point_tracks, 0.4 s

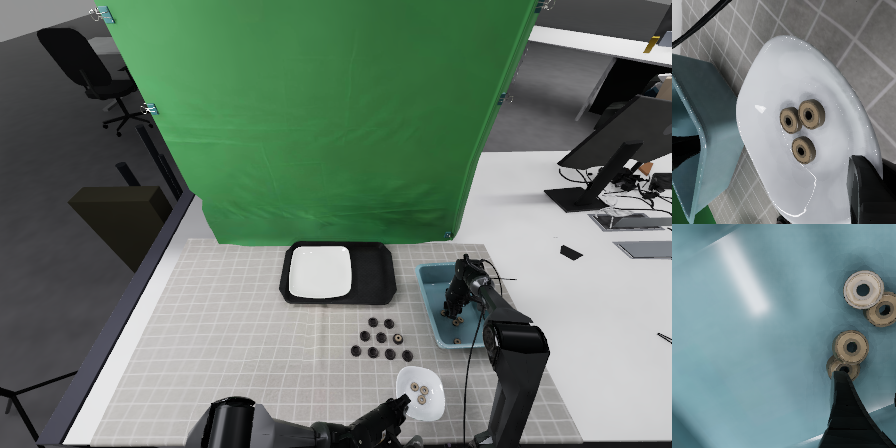R 380 286 927, 2 73 69, -39 64 -66, 29. L 170 471 710, 64 17 75, -54 79 28, 3. Camera 923, -2 -69 -72
0: (459.9, 289.1, 0.845)
1: (450.4, 303.3, 0.944)
2: (448.7, 315.7, 0.911)
10: (377.4, 425.3, 0.620)
11: (399.6, 410.6, 0.713)
12: (405.2, 405.0, 0.706)

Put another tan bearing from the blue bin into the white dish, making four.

0: (459.4, 287.4, 0.845)
1: (449.7, 301.3, 0.945)
2: (447.6, 313.3, 0.914)
10: (377.4, 425.3, 0.620)
11: (400.0, 410.2, 0.712)
12: (404.8, 405.4, 0.707)
